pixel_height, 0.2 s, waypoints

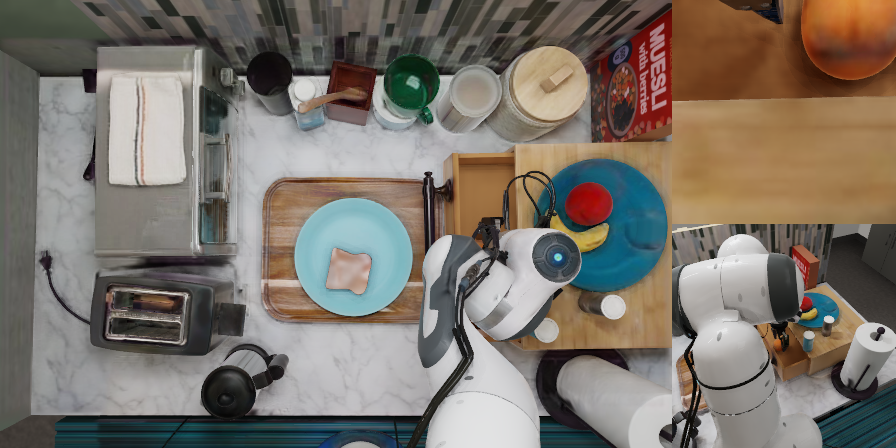R 287 1036 -8, 0 100 0, -2 0 100, 83. Camera 1088, -1 100 5, 100 1 0

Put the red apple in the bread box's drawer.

R481254068500500500505
